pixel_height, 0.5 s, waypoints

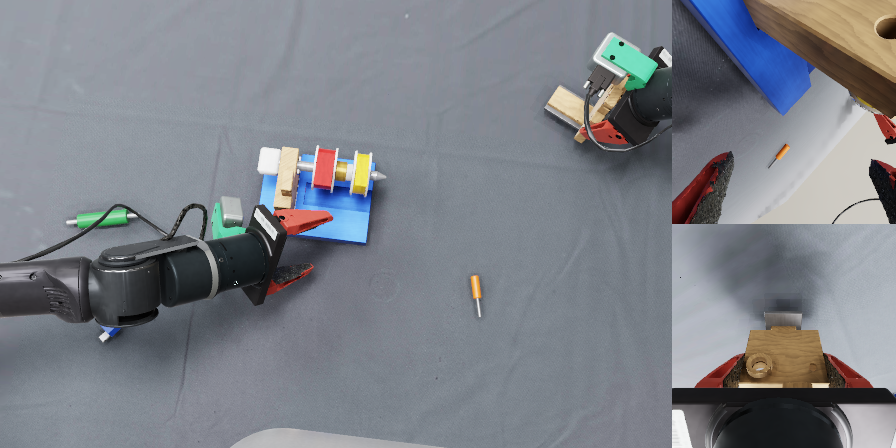R 332 853 340, -34 91 24, -57 0 -82, 74. L -25 844 167, 77 57 30, 30 -72 62, 74. Camera 921, 0 97 22, 100 0 0

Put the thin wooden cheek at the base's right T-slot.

R466185063499454500459 L314246077500500500501
